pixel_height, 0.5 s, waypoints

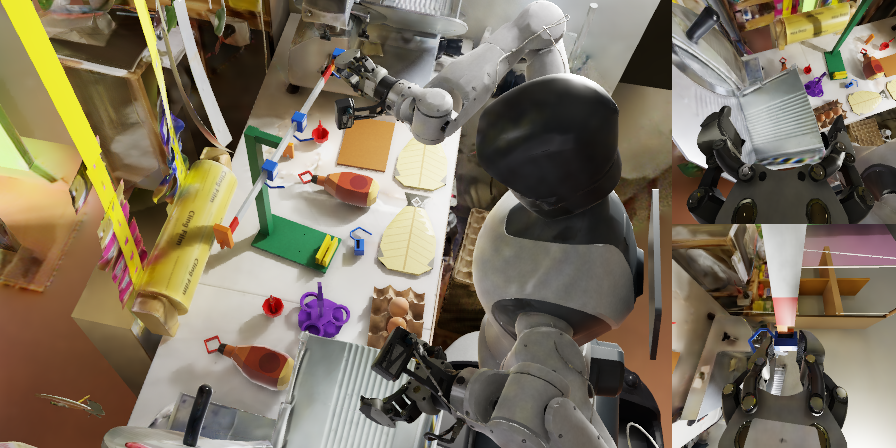R 16 966 1056, -77 1 63, -2 -100 0, 34. L 77 936 343, -70 58 42, 50 -2 87, 121. Camera 1335, 0 84 55, 100 -1 0

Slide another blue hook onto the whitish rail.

R339067371501500500487
